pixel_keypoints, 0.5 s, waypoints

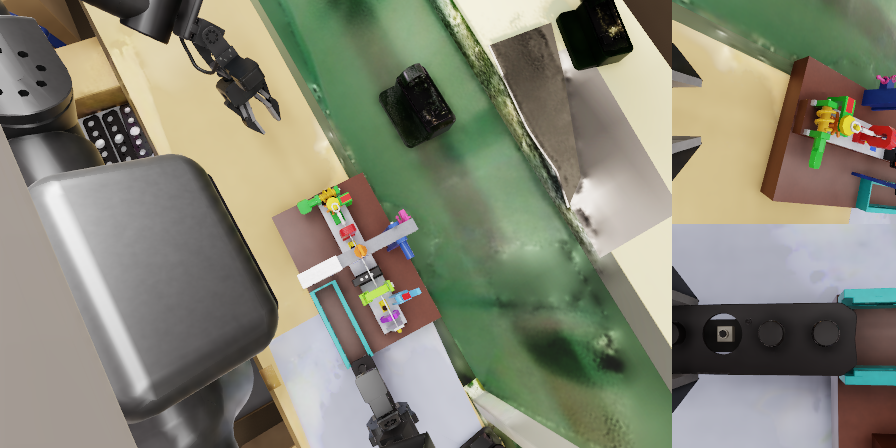R 110 404 844, 0 19 98, 89 -45 8, 50. L -151 -224 875, 43 57 70, -72 68 -12, 38. Camera 973, 0 -18 -98

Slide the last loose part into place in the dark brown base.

R558809507538792506561772505 L398279500422359500440335499
